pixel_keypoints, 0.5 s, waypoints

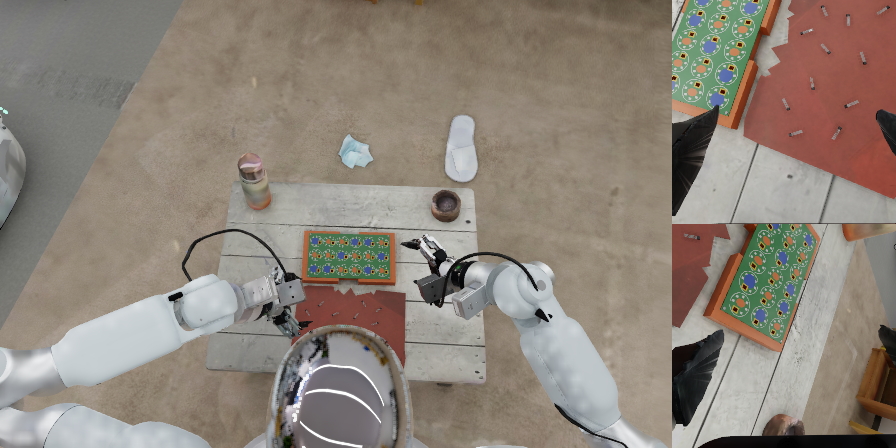R 156 83 1218, -58 -12 81, -32 -88 -36, 94. L -64 166 1220, 52 9 85, 27 93 -26, 94. Camera 1602, -1 -46 -89

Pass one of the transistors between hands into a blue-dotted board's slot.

R590561500577588505544533518 L454611529468671524470597537
